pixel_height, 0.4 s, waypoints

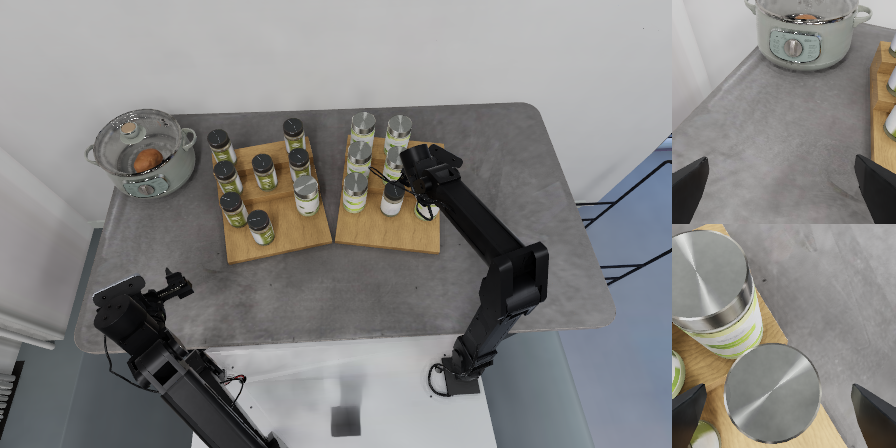R 257 822 528, 38 79 49, 79 -1 -61, 86. L -386 744 251, -41 50 77, 88 0 47, 85. Camera 976, 0 89 46, 100 0 0

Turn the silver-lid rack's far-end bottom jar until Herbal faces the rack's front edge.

R434192122500498501501 L147282232499500500499
